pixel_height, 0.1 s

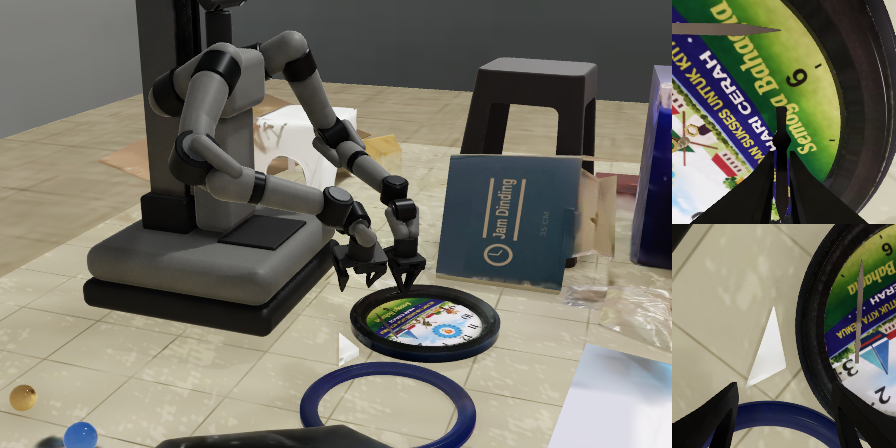R 42 717 1582, -12 94 33, 94 0 33, 59. L 163 807 1755, -1 100 -1, -33 0 94, 10. Camera 881, 0 34 94, 100 0 0

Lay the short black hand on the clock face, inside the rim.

R352283170500500499502 L405290072500499499494
